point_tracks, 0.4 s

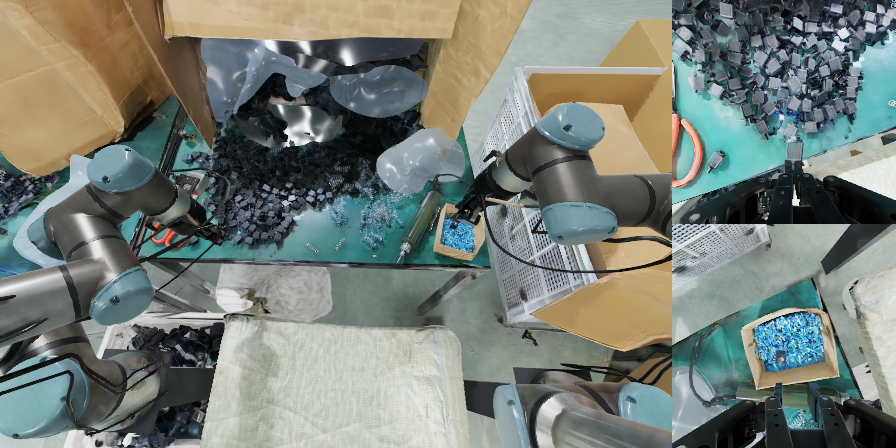R 294 -28 701, -14 36 92, -46 80 -38, 30. L -291 39 721, 13 41 90, 94 23 -24, 5. Camera 745, -2 -45 -89
0: (491.3, 188.4, 0.590)
1: (462.6, 204.0, 0.711)
2: (456.3, 220.4, 0.691)
10: (189.0, 219.1, 0.613)
11: (221.9, 241.1, 0.718)
12: (213.2, 238.6, 0.725)

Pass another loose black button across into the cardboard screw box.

0: (467.2, 207.4, 0.531)
1: (428.4, 211.6, 0.649)
2: (419.5, 229.7, 0.630)
10: (219.7, 208.2, 0.587)
11: (257.4, 234.5, 0.681)
12: (254.2, 228.9, 0.692)
